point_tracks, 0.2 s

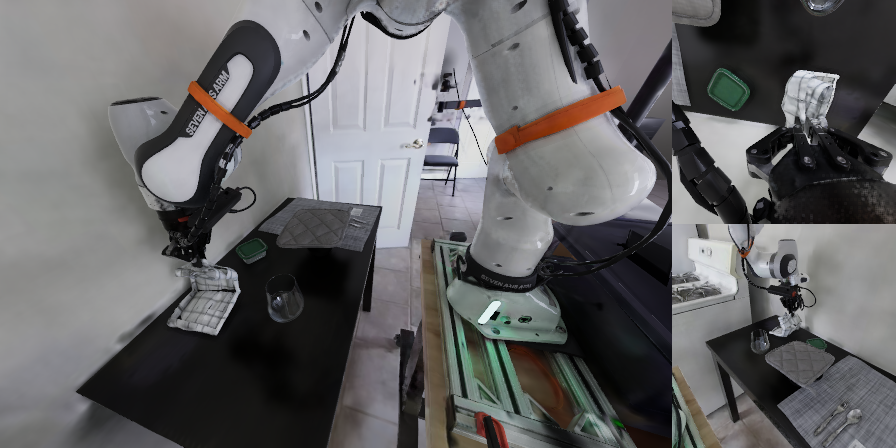R -339 90 522, -9 82 56, -13 55 -83, 9. Camera 481, -4 -84 -54
0: (183.8, 220.0, 0.455)
1: (203.0, 256.5, 0.534)
2: (195.1, 264.7, 0.510)

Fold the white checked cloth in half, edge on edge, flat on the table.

0: (194.6, 222.1, 0.480)
1: (210.2, 257.7, 0.556)
2: (205.4, 263.1, 0.539)
